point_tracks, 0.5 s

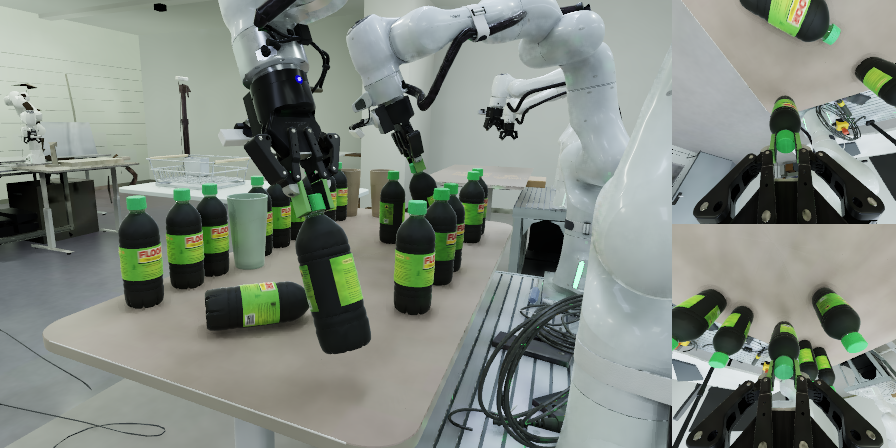R 193 -138 1084, 40 88 27, -17 -22 96, 31. L -29 -25 564, 27 96 -8, 72 -15 67, 31. Camera 315, 1 -98 -22
0: (399.0, 118.7, 1.052)
1: (420.8, 167.1, 1.060)
2: (413.4, 165.1, 1.109)
10: (287.0, 113.2, 0.574)
11: (327.7, 201.7, 0.581)
12: (296.5, 206.5, 0.547)

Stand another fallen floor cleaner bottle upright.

0: (405.7, 117.9, 1.056)
1: (423.4, 166.6, 1.072)
2: (421.5, 165.8, 1.091)
10: (304.1, 112.1, 0.578)
11: (328.1, 203.4, 0.571)
12: (314.1, 204.7, 0.561)
